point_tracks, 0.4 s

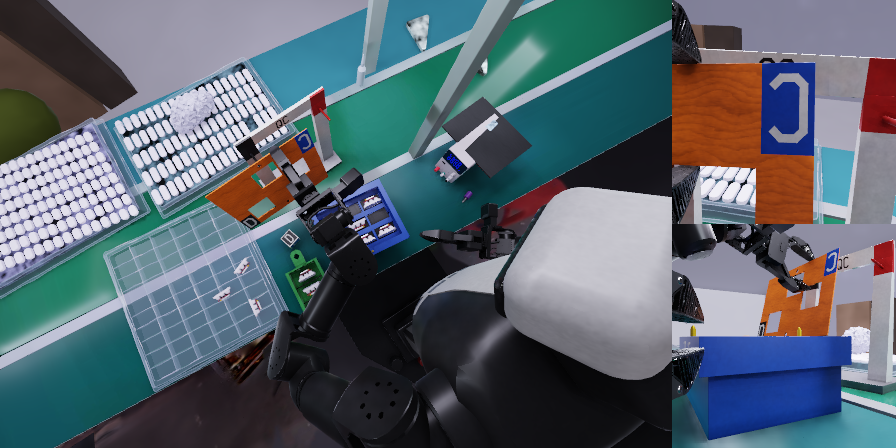R 275 32 823, -99 -15 3, 0 19 98, 20. L -150 -174 693, -54 -72 43, 22 37 90, 78. Camera 927, 0 -19 -98
0: (463.5, 240.3, 0.819)
1: (426.8, 233.2, 0.803)
2: (422.6, 235.2, 0.842)
10: (300.9, 187.9, 0.641)
11: (286.0, 167.9, 0.737)
12: (270.5, 145.3, 0.649)

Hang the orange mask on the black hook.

0: (463.4, 240.3, 0.819)
1: (426.7, 233.2, 0.803)
2: (422.5, 235.2, 0.842)
10: (306.1, 192.7, 0.678)
11: (283.5, 166.1, 0.739)
12: (277.4, 155.2, 0.685)
